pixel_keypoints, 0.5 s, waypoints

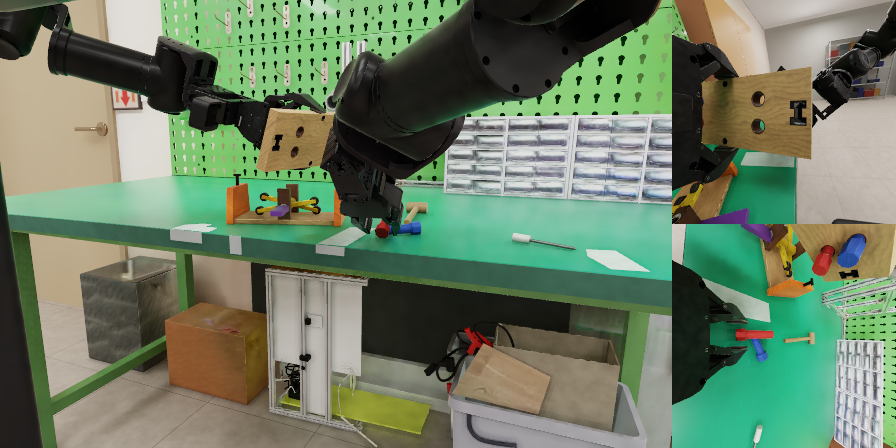R 75 1 746, 26 47 85, 94 6 -33, 39. L -33 -144 785, 89 39 -23, -29 88 37, 96. Camera 172, 0 -98 -19

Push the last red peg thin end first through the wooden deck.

R530451509530506507561510510 L422342500475407490487346510
